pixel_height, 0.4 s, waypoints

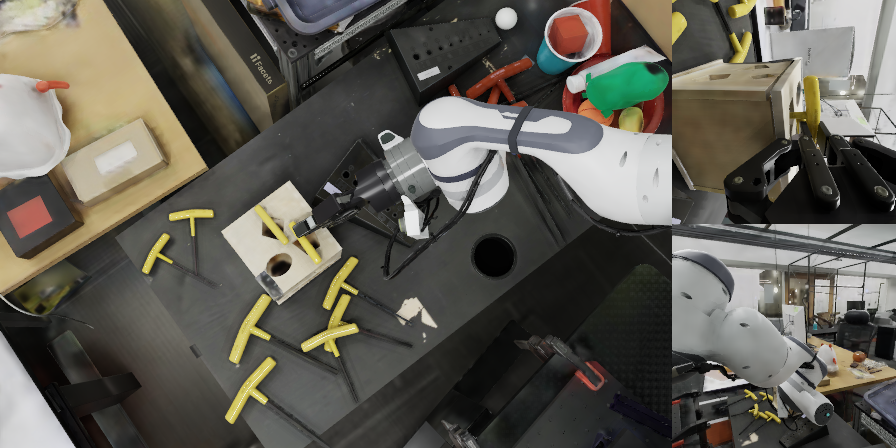R -37 1224 160, -86 23 -46, -22 -97 -7, 14. Camera 1387, 1 99 14, 100 -1 0

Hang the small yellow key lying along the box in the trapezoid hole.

R304229165500499499486
